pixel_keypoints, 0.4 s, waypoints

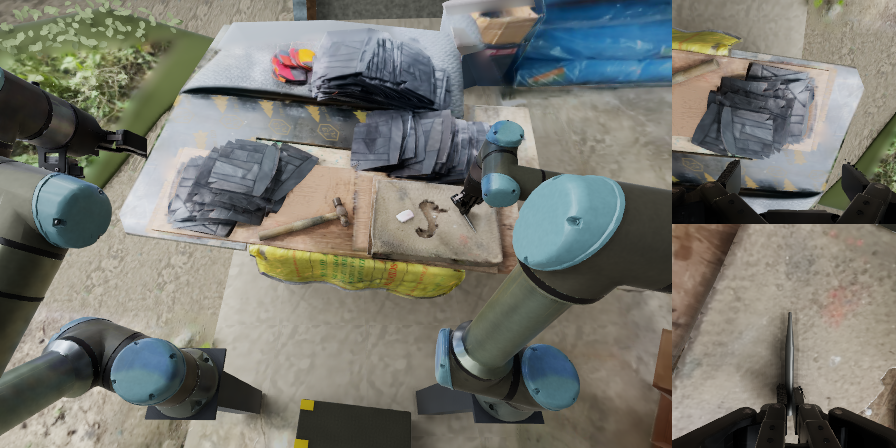R 389 -42 1059, 0 53 85, -95 27 -17, 8. L -417 -141 679, -1 4 100, -100 -2 -1, 88. Camera 935, 2 -50 -86

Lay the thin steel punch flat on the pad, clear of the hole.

R641444501632477502621483500
